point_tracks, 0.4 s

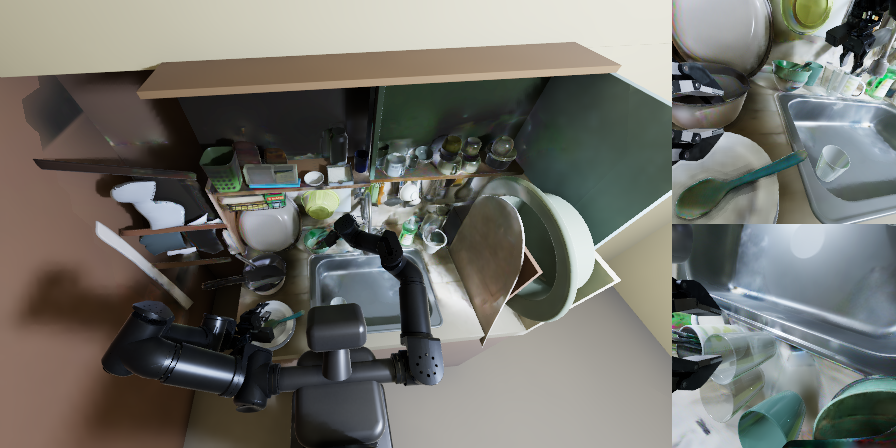R 108 78 1319, 33 37 87, -43 -76 49, 43. L -290 353 1071, 35 -24 91, 11 97 22, 35. Camera 1343, -1 -63 -78
0: (350.5, 231.1, 1.215)
1: (360.1, 244.2, 1.304)
2: (354.4, 234.5, 1.334)
10: (246.9, 326.6, 0.962)
11: (267.1, 315.1, 1.077)
12: (264.9, 303.3, 1.065)

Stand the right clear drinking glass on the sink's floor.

0: (351.2, 231.0, 1.222)
1: (360.9, 244.0, 1.311)
2: (355.1, 234.5, 1.342)
10: (246.9, 326.7, 0.963)
11: (267.1, 315.1, 1.077)
12: (264.9, 303.3, 1.065)
